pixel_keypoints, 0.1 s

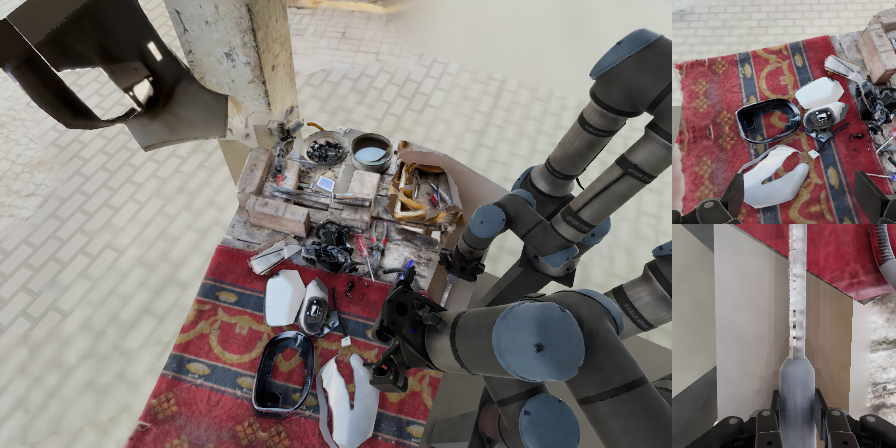R 375 151 1176, 0 53 85, -89 -39 24, 30. L 70 197 627, -44 27 86, 44 -77 47, 88. Camera 1122, 0 -52 -85

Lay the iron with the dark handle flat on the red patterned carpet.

R629546504620574506614569500
